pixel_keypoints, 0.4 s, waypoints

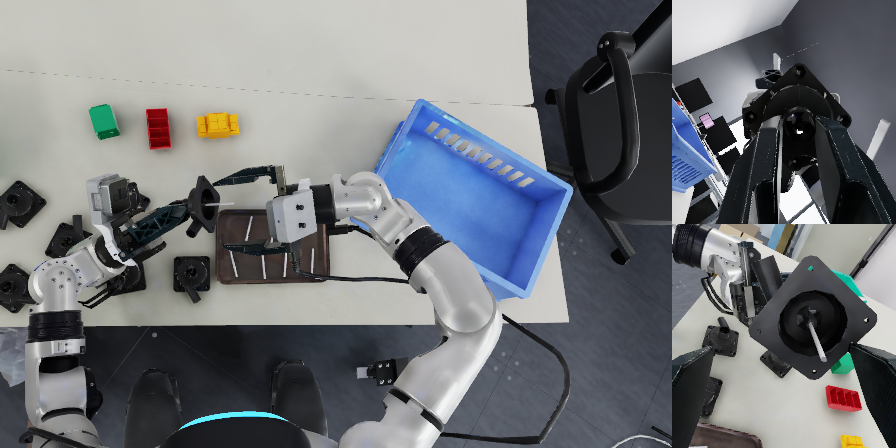R -132 -11 674, -99 11 6, -12 -97 -20, 74. L -184 -20 670, 84 -44 -31, -21 28 -94, 17. Camera 860, 18 -21 -96

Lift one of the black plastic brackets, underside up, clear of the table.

R489502555391533459400432534 L281538500346480512354473488
